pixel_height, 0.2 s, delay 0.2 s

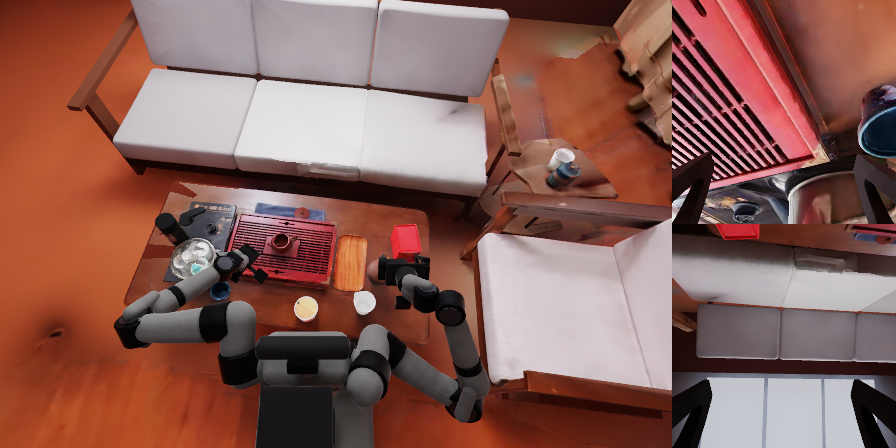R 201 919 388, 1 61 79, -100 2 0, 89. L -326 1248 488, -17 97 17, -56 5 -82, 89. Camera 1374, 2 88 47, 100 -2 0

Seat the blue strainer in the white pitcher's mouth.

L221287102504526512501
